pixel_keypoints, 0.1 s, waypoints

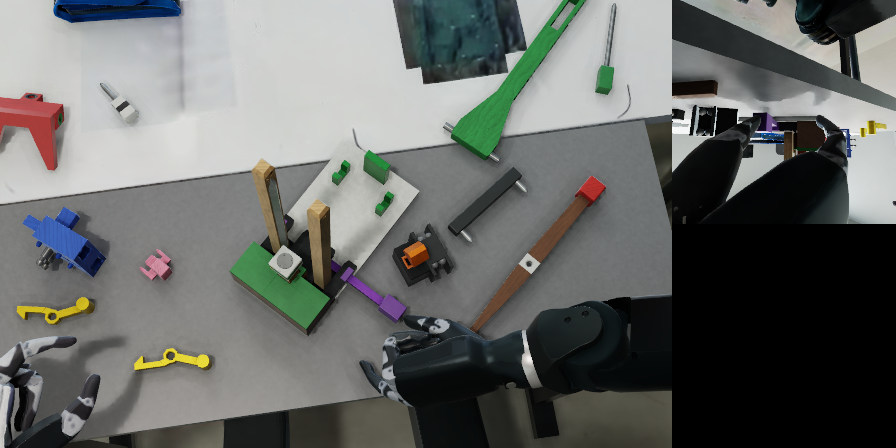R 60 127 1000, -54 -41 73, -73 66 -17, 58, tips 20 83 175, 23 158 190, 2 93 123, -16 98 125, -34 101 121. L -237 130 861, 83 -51 24, -43 -84 -32, 35, tips 12 89 170, 14 143 182, 20 94 118, 37 92 111, 53 94 119. Camera 1018, 0 -27 -96

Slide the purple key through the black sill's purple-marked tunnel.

R617756500574628501519705500t500501500i500499500r500500500 L136815500231669499264744501t500502500i500500500
